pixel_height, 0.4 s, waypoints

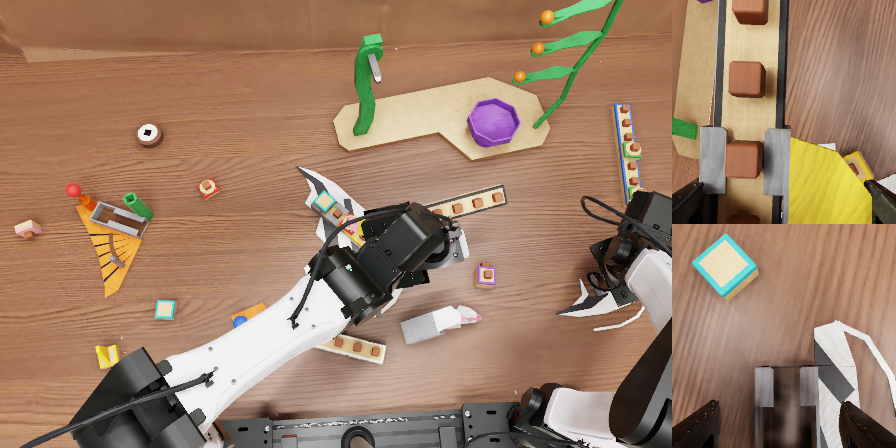R 490 832 217, 47 87 14, 28 0 -96, 58. L 104 721 247, 33 75 57, 27 50 -82, 74. Camera 888, 0 94 34, 100 0 0

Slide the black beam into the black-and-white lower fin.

R614279020499498500501 L406234167500500500459
